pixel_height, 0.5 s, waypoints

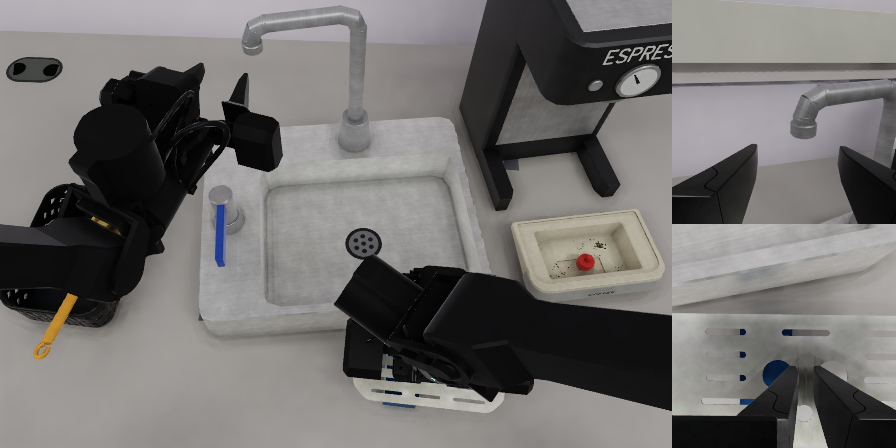R 104 629 205, 6 96 28, 99 -3 -11, 13. L -127 447 457, 30 2 95, 95 0 -30, 51. Camera 710, 0 85 52, 100 0 0

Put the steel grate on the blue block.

R421364080500501500487 L228079261500501500499
